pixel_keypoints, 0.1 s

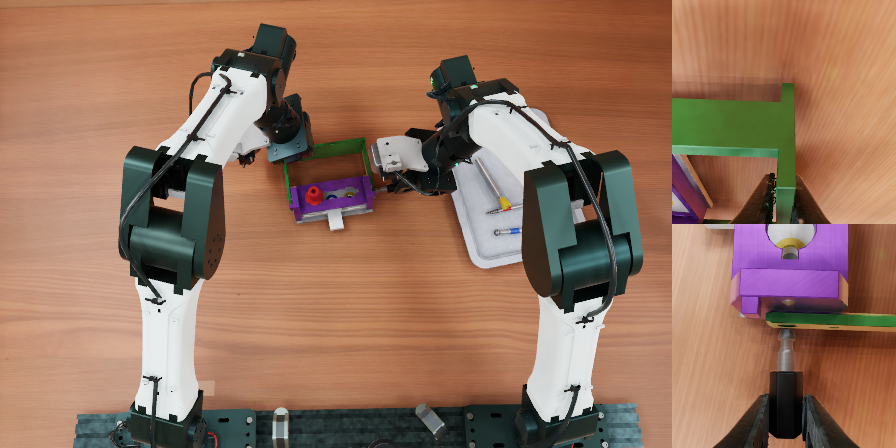R 105 -64 929, -48 37 79, -18 -93 33, 14. L -50 -123 952, 34 29 89, -16 -92 36, 5. Camera 892, -2 -33 -95

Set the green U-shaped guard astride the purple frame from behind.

R609388500564449502562433497 L439340499469381498470397500
